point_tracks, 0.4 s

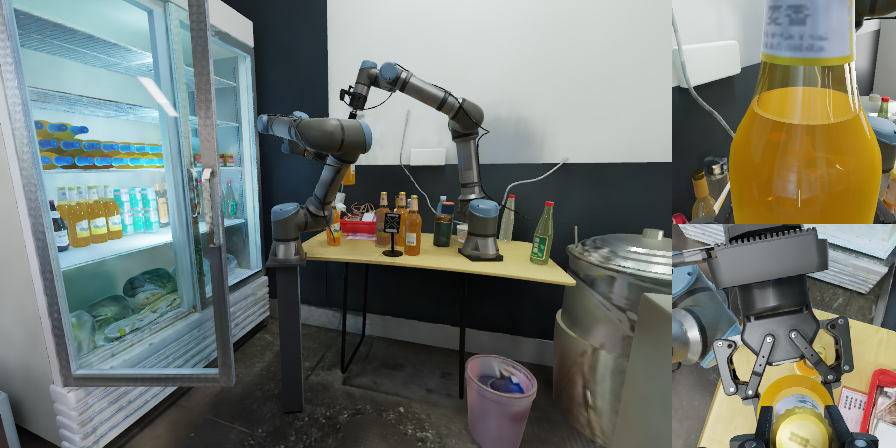R 53 -432 1457, -33 92 20, 3 -20 98, 33. L 65 -312 1484, 97 17 18, 14 19 -97, 70. Camera 362, -1 -98 -20
0: (355.9, 107.4, 1.433)
1: (347.3, 132.2, 1.431)
2: (347.2, 133.2, 1.483)
10: (325.1, 154.2, 1.463)
11: (351.2, 159.2, 1.441)
12: (347.7, 159.5, 1.528)

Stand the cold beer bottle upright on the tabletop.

0: (355.6, 108.0, 1.433)
1: (347.1, 133.1, 1.446)
2: (347.1, 133.5, 1.466)
10: (319.2, 154.4, 1.459)
11: (345.6, 159.4, 1.428)
12: (341.8, 159.7, 1.532)
